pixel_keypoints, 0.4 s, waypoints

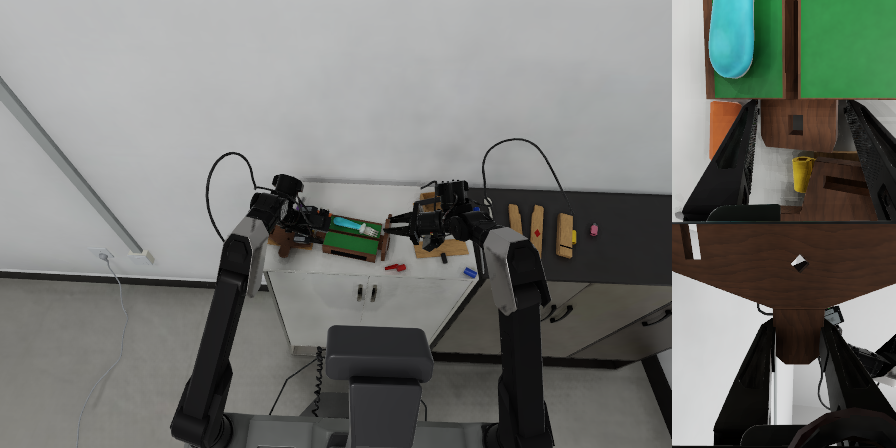R 139 4 982, -88 6 46, -23 80 -55, 28. L -37 23 1076, 63 28 73, -21 96 -20, 54. Camera 927, 0 -56 -83

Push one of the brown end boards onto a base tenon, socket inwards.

R604501508557498491556507506 L458494500484533499490492501
